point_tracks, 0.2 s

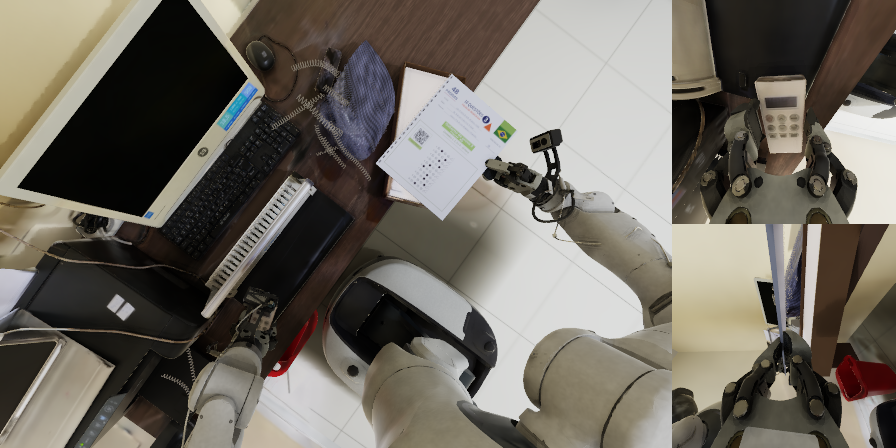R 357 -142 684, -89 -45 -3, -3 -1 100, 2. L -185 243 722, -3 -15 99, 93 37 9, 55. Camera 780, 3 1 -100
0: (532.9, 186.5, 0.688)
1: (490.7, 162.4, 0.674)
2: (485.6, 164.3, 0.695)
10: (248.4, 350.2, 0.604)
11: (275.5, 327.1, 0.726)
12: (246.8, 316.9, 0.719)

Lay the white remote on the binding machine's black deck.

0: (523.7, 183.5, 0.720)
1: (483.3, 160.1, 0.706)
2: (479.0, 161.8, 0.726)
10: (266.3, 324.6, 0.605)
11: (282.1, 302.3, 0.725)
12: (268.7, 298.0, 0.722)
